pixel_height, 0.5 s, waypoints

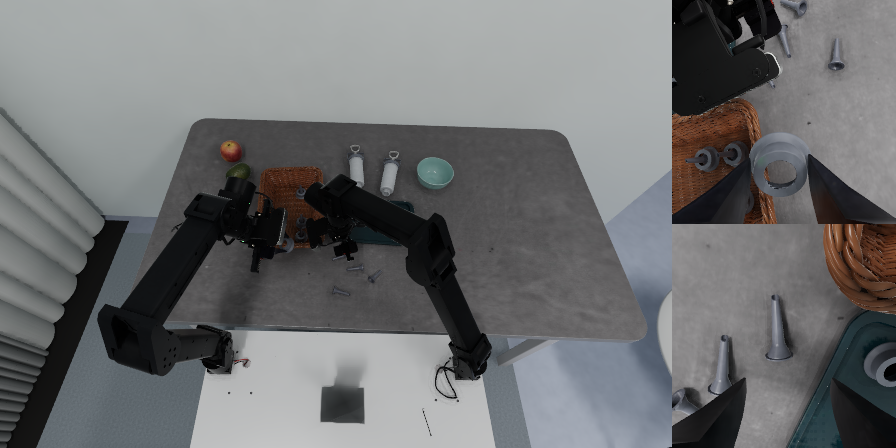R 30 879 495, 10 99 6, -22 -4 97, 48. L -122 760 428, 54 82 18, -14 29 -95, 31. Camera 953, 1 84 54, 100 -1 0

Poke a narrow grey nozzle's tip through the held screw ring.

R347245071497494491499 L283243192500500500469
